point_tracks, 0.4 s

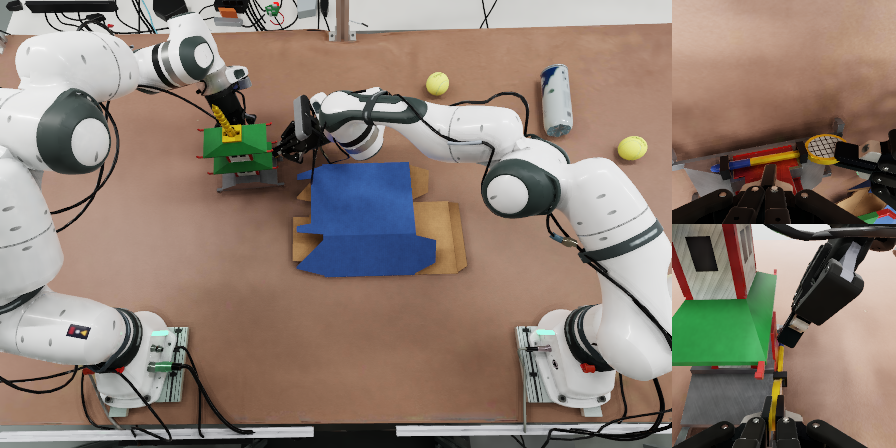R -171 -206 1140, -84 27 47, -10 -93 36, 7. L -254 -217 1126, 28 74 61, 96 -18 -22, 0. Camera 1039, -1 -35 -94
0: (310.0, 136.0, 1.084)
1: (276.1, 155.9, 1.135)
2: (275.7, 147.7, 1.145)
10: (226.7, 107.9, 1.052)
11: (249.0, 146.2, 1.123)
12: (242.5, 147.8, 1.128)

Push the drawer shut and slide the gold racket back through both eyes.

0: (309.9, 134.5, 1.086)
1: (276.1, 153.4, 1.138)
2: (275.7, 147.3, 1.145)
10: (226.4, 104.6, 1.053)
11: (248.6, 143.1, 1.124)
12: (242.2, 144.7, 1.128)
